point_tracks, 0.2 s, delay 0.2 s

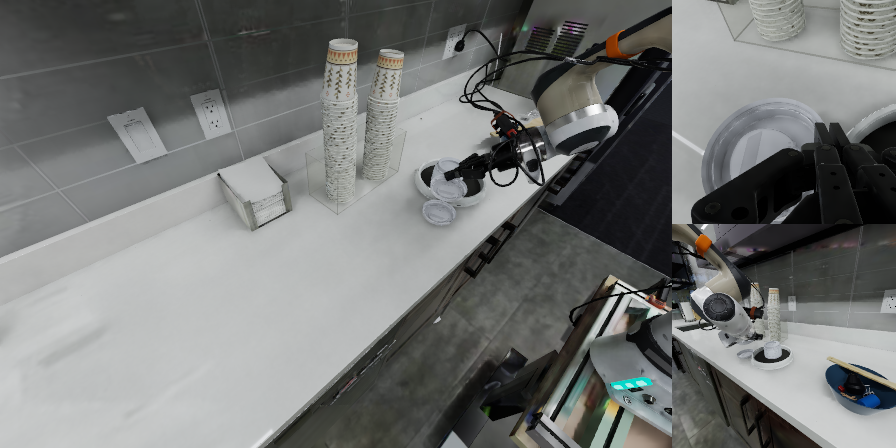R 325 -140 770, -83 27 48, 28 -55 79, 4. Camera 579, 0 -68 -74
0: (496.9, 158.8, 0.712)
1: (450.1, 176.9, 0.760)
2: (449.6, 173.4, 0.780)

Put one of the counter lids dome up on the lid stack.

0: (514.7, 150.2, 0.720)
1: (466.9, 167.4, 0.770)
2: (466.3, 165.1, 0.786)
